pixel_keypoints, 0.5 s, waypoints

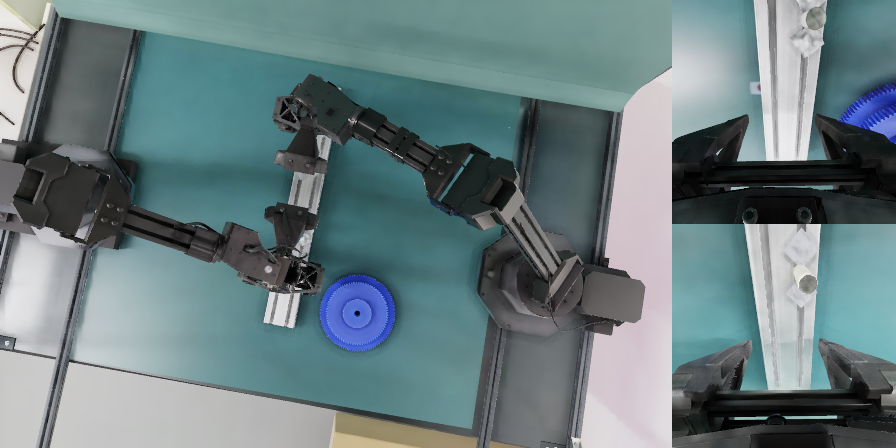R -37 -187 1091, 2 12 99, -98 -21 4, 73. L -101 97 1053, -3 10 99, 98 18 1, 73. Camera 1115, 0 -11 -99

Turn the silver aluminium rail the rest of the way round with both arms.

R498330438520382444478339446 L414555454450565458398552460
